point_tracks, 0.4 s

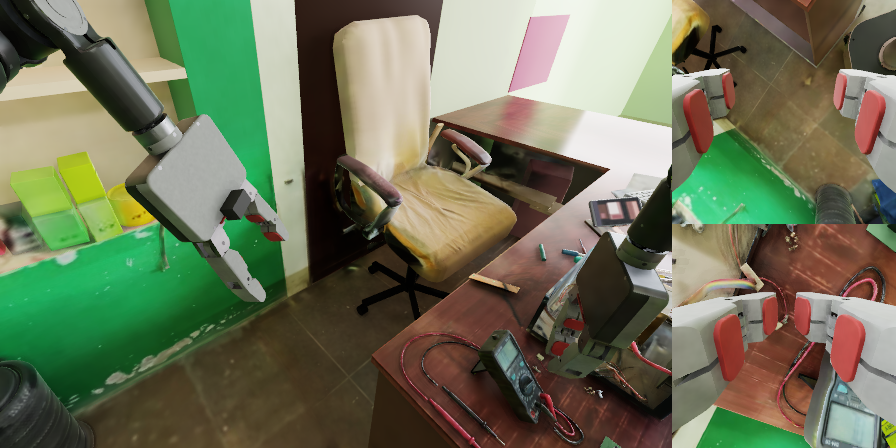R 420 262 605, -1 81 59, -42 53 -74, 24. L -123 73 575, 33 65 68, -24 76 -60, 106. Base. Camera 607, 0 -82 -58
0: (587.7, 322.4, 0.535)
1: (556.7, 352.8, 0.622)
2: (558.9, 372.6, 0.589)
10: (230.2, 220.6, 0.493)
11: (253.5, 295.8, 0.537)
12: (279.8, 237.1, 0.613)
base: (0.000, 0.000, 0.000)

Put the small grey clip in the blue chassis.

0: (585.6, 324.8, 0.539)
1: (555.0, 353.5, 0.628)
2: (557.4, 375.6, 0.591)
10: (230.0, 220.5, 0.493)
11: (253.3, 295.8, 0.537)
12: (279.6, 237.0, 0.613)
